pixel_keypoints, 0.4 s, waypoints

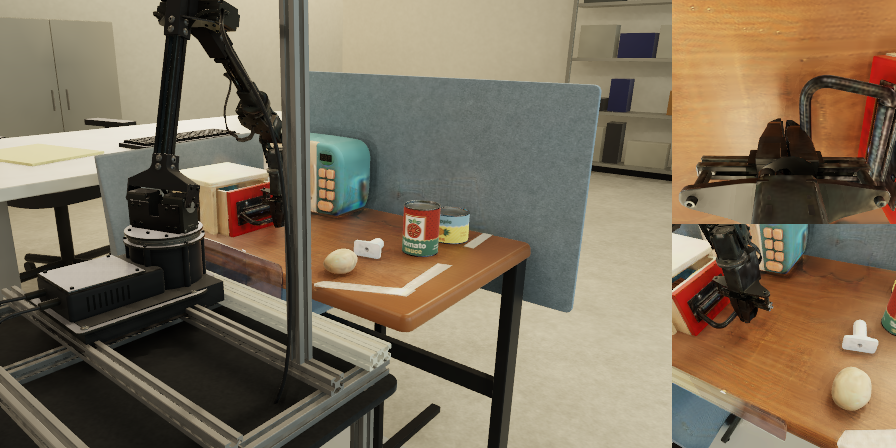R -99 -4 1015, 1 96 29, -73 -20 66, 0. Camera 321, 0 -96 -29

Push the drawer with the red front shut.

R429393521436492520428489520
